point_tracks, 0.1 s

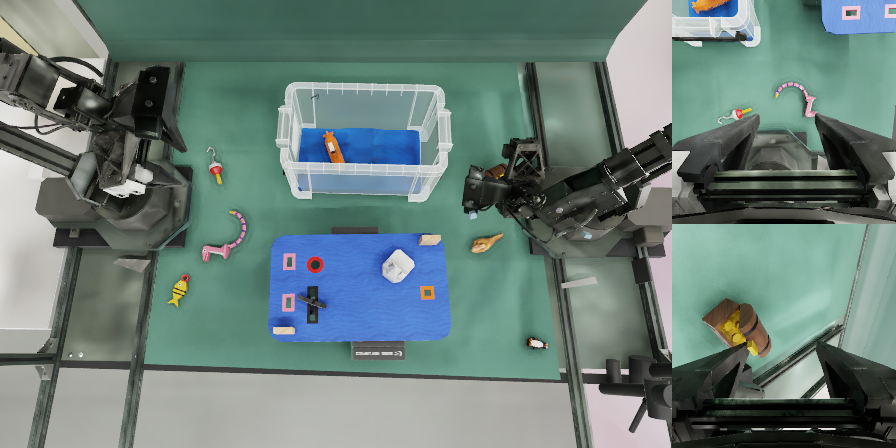R 350 -126 866, 1 -48 88, -2 -88 -48, 66. L -236 -91 621, 44 28 85, -1 95 -30, 52. Camera 873, -1 -30 -95
0: (527.5, 186.4, 0.761)
1: (501.2, 182.4, 0.887)
2: (508.3, 143.1, 0.846)
10: (103.6, 124.0, 0.518)
11: (174.2, 185.4, 0.610)
12: (180.4, 141.3, 0.632)

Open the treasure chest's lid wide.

0: (525.9, 178.3, 0.757)
1: (499.3, 175.4, 0.883)
2: (506.5, 135.4, 0.842)
10: (103.6, 124.0, 0.518)
11: (174.2, 185.5, 0.610)
12: (180.4, 141.2, 0.632)
